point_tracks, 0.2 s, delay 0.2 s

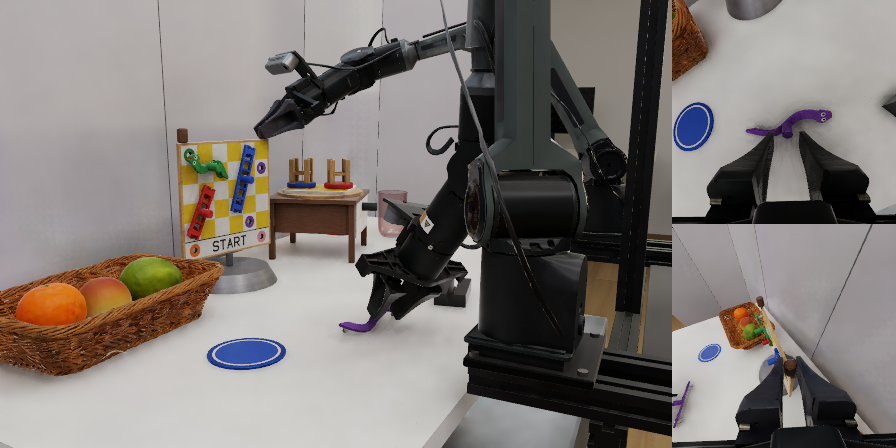R -123 -163 1064, -75 56 -35, -51 -16 85, 16. L 66 108 802, -43 75 50, 82 9 57, 32. Camera 282, 0 -98 -18
0: (317.6, 95.4, 1.106)
1: (268.7, 129.6, 1.049)
2: (260.1, 129.0, 1.079)
10: (434.2, 239.1, 0.742)
11: (402.2, 307.6, 0.817)
12: (371.2, 307.0, 0.787)

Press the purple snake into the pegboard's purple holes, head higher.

0: (317.6, 95.4, 1.106)
1: (266.8, 129.4, 1.055)
2: (262.0, 129.1, 1.072)
10: (427.6, 242.7, 0.751)
11: (397.1, 308.5, 0.829)
12: (365.9, 308.4, 0.800)
